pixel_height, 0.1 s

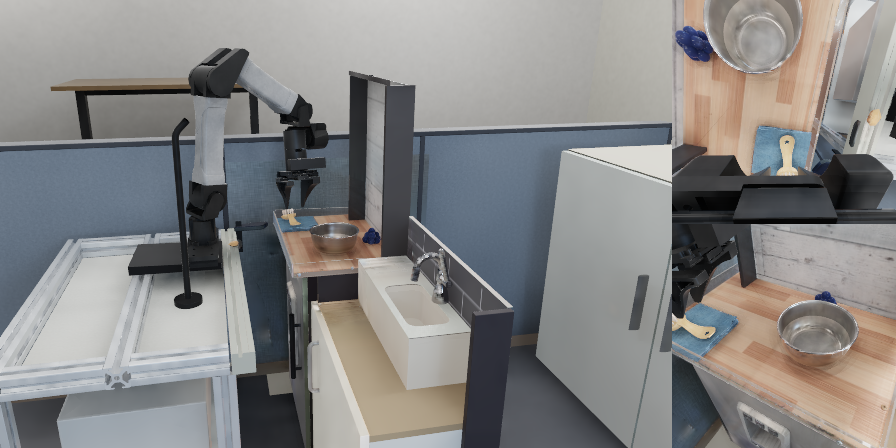R -112 423 1443, 6 98 -18, -93 -1 -37, 41. Camera 486, 0 32 95, 100 0 0

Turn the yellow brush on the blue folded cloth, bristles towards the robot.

R293205059502499501499
